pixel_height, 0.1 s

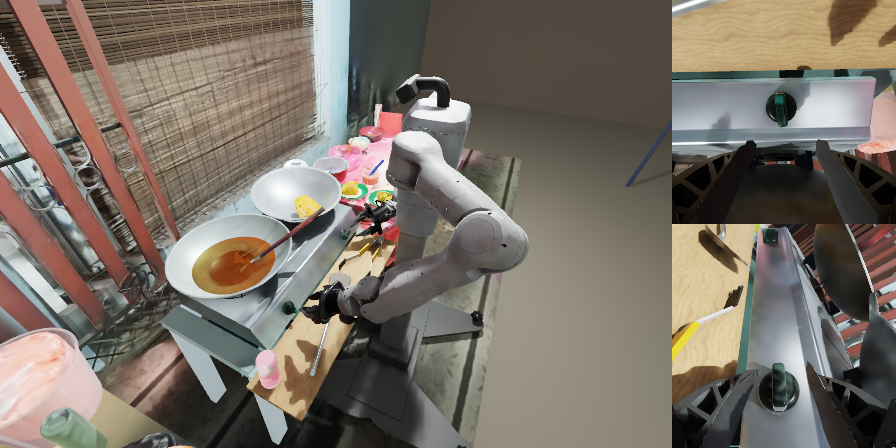R 79 814 973, -84 30 -44, -47 -82 33, 45. L -86 774 576, -72 58 38, -47 -1 -88, 56. Camera 1103, 0 62 78, 100 0 0

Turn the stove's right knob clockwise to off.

R357230292500500500499 L307304328500500500499
